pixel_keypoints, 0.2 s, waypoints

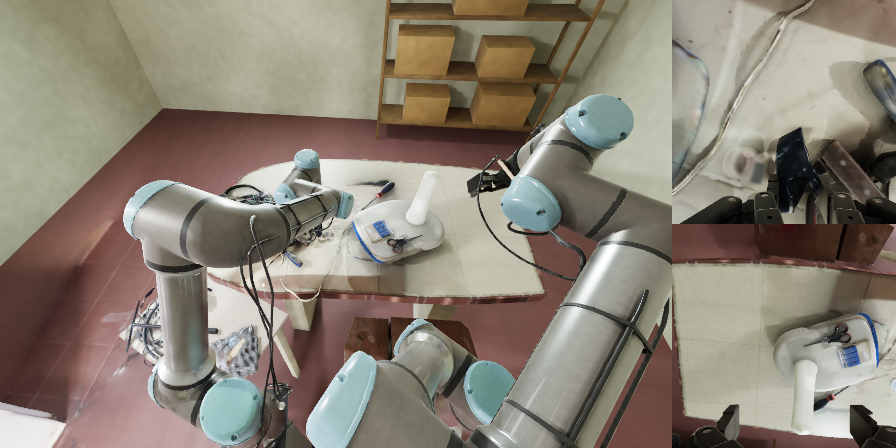R 363 -74 705, 2 21 98, -100 5 1, 88. L -76 7 1135, 3 65 76, -97 21 -14, 34. Camera 940, -3 -65 -76

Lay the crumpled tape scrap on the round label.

L479440568479474565484473561
